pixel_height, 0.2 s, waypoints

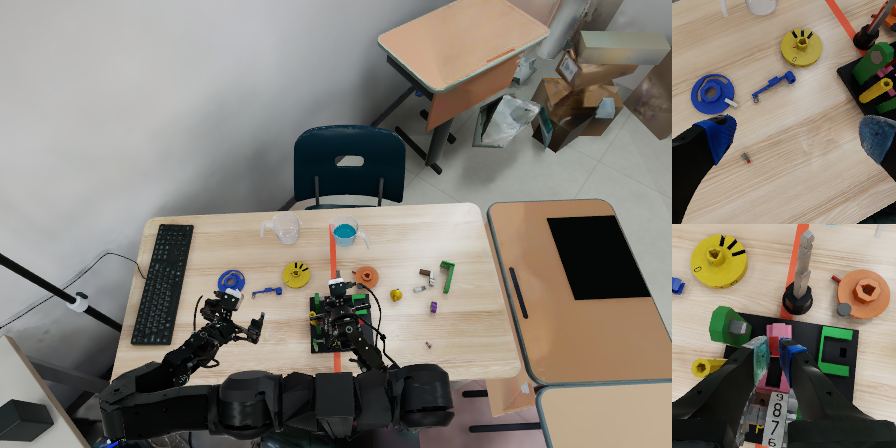R -19 1117 393, -17 71 68, 98 2 22, 6. L -254 1042 343, 30 67 68, 91 0 -41, 91. Camera 1242, -1 87 50, 100 2 0

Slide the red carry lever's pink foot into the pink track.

R335300121497498497494 L247308200500500500501
